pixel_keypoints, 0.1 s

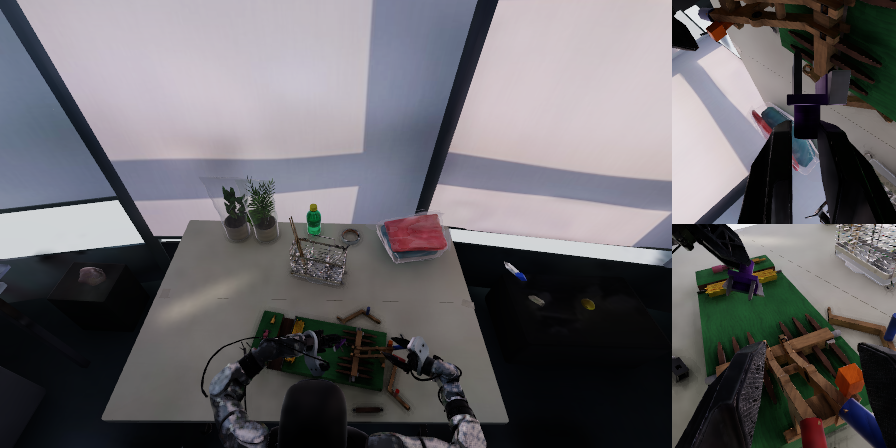R 161 366 947, -81 -26 52, 57 -55 61, 50. L 1 349 966, 75 13 65, -65 32 69, 14. Camera 1073, 3 -69 -73

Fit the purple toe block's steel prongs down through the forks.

R605728491559716488570682494 L474684491500672498505672508
